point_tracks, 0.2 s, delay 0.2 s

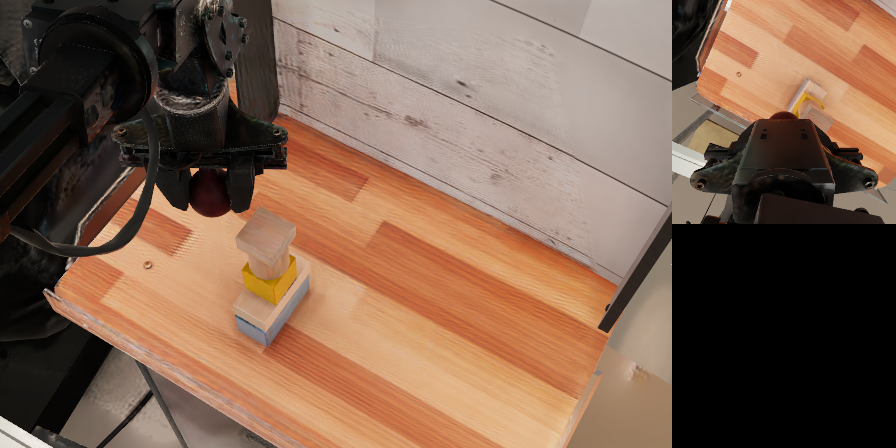R -80 -24 556, -1 51 86, 100 2 0, 31. Camera 631, 0 -50 -86
0: (183.4, 58.1, 0.453)
1: (170.2, 185.1, 0.557)
2: (250.2, 186.5, 0.556)

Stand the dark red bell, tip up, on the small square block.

0: (223.4, 72.5, 0.454)
1: (213.7, 197.1, 0.557)
2: (276.4, 198.4, 0.557)
